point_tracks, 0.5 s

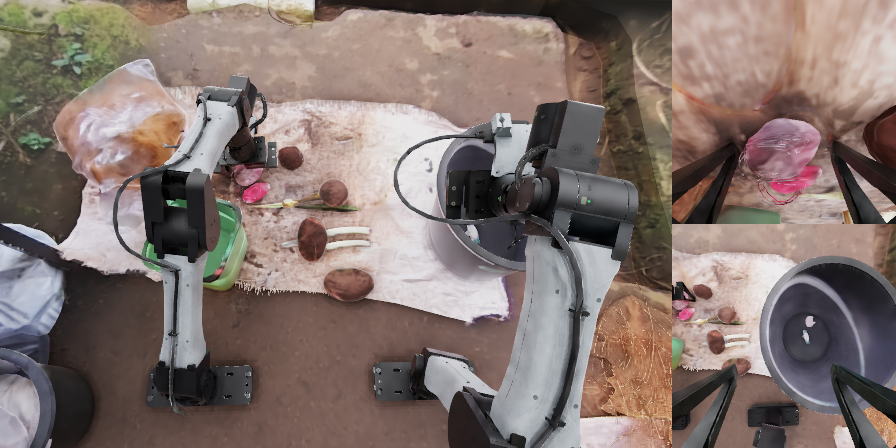R 222 -46 593, -1 -12 99, 100 0 1, 98. L -207 -129 938, -2 36 93, 99 -9 5, 98. Camera 850, 2 -35 -94
0: (520.8, 198.3, 0.474)
1: (443.8, 193.7, 0.592)
2: (521.5, 193.9, 0.594)
10: (239.1, 141.9, 0.826)
11: (274.4, 168.0, 0.941)
12: (224.7, 171.9, 0.935)

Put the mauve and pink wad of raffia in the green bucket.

10: (239.1, 140.8, 0.825)
11: (258.5, 168.2, 0.938)
12: (240.8, 169.6, 0.936)
